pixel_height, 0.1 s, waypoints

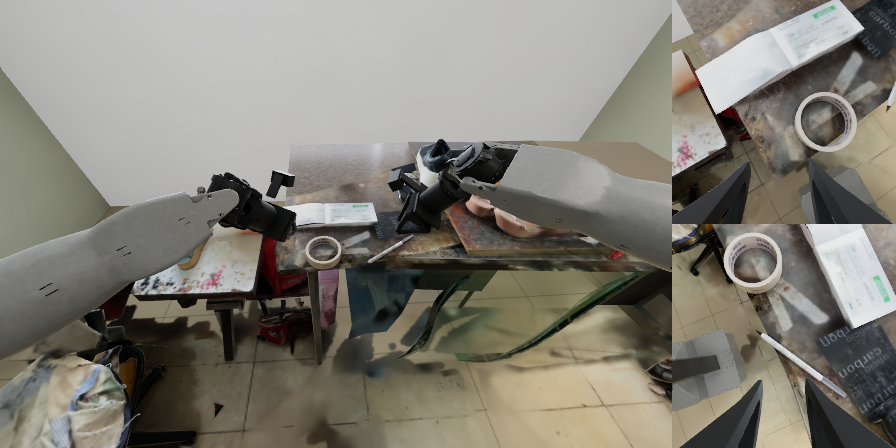R 164 427 434, -47 87 17, 33 -1 94, 35. L -115 431 425, 27 81 52, 89 0 -46, 48. Base. Head 0 45. Camera 562, 1 70 71, 100 -2 0

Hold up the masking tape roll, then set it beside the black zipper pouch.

R402225134500500500501 L285227129500500500501 B500500500 E500497
